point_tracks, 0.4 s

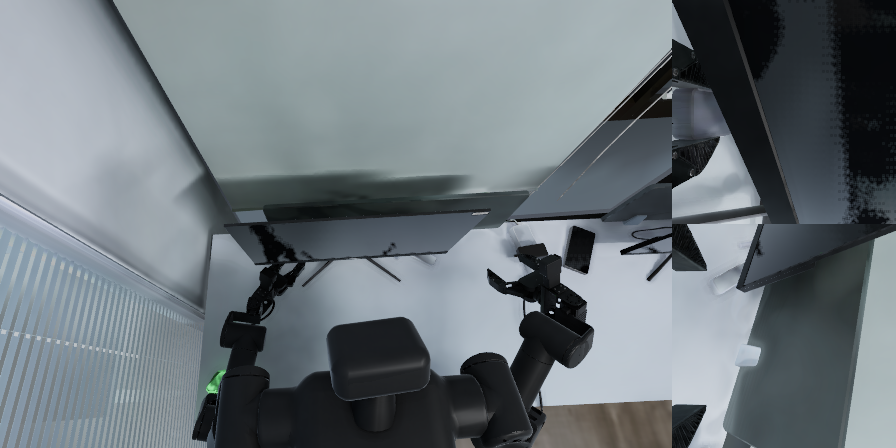R 488 108 1092, -33 -41 85, 91 -37 17, 108. L -134 111 1297, 49 -64 59, 86 47 -21, 44. Camera 1251, -1 -42 -91
0: (533.2, 282.8, 0.991)
1: (483.1, 269.1, 1.081)
2: (519.2, 252.1, 1.104)
10: (277.5, 280.4, 1.226)
11: (305.3, 260.0, 1.290)
12: (290.1, 251.1, 1.304)

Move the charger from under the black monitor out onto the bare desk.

10: (270.5, 290.0, 1.196)
11: (293.9, 265.4, 1.265)
12: (289.1, 262.6, 1.269)
